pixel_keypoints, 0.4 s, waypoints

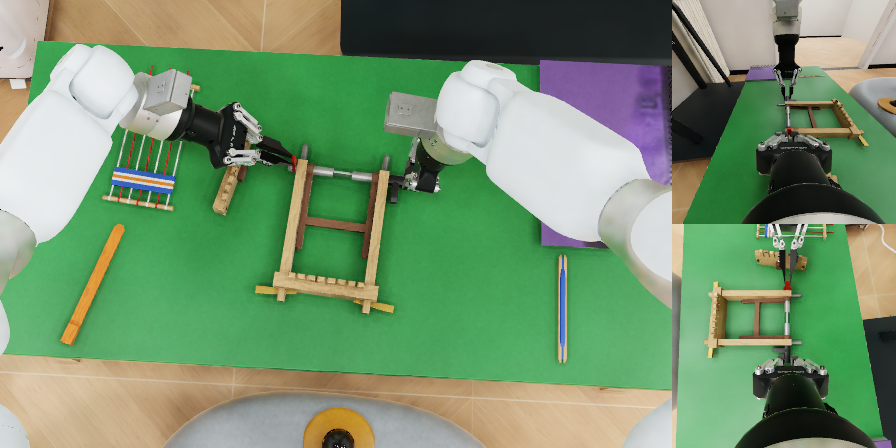R 102 -61 1243, -20 25 95, 14 -95 28, 16. L -69 -92 1224, 77 27 57, -15 96 -25, 9. Camera 1461, 0 -26 -97

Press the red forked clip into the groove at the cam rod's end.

R595397500570447502572427498 L382366507452417508454398506
